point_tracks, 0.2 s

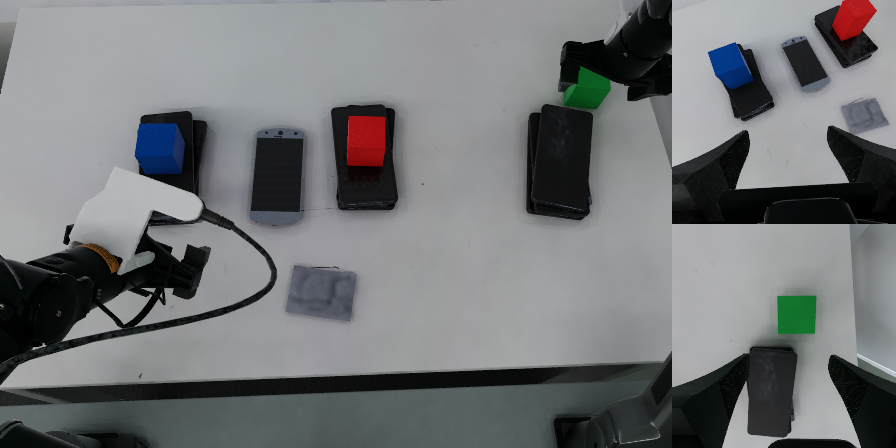R 355 -184 779, 2 21 98, 99 14 -5, 92. L -194 24 654, 19 -15 97, 94 33 -13, 93. Camera 728, 1 -40 -92
0: (643.4, 41.3, 0.662)
1: (556.9, 82.1, 0.782)
2: (641.1, 93.1, 0.776)
10: (102.6, 269.3, 0.537)
11: (209.5, 261.7, 0.646)
12: (120.2, 228.4, 0.661)

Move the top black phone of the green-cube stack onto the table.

0: (631.9, 65.2, 0.651)
1: (546.0, 102.4, 0.772)
2: (632.2, 114.7, 0.765)
10: (102.7, 269.3, 0.537)
11: (209.9, 261.8, 0.646)
12: (119.8, 228.2, 0.661)
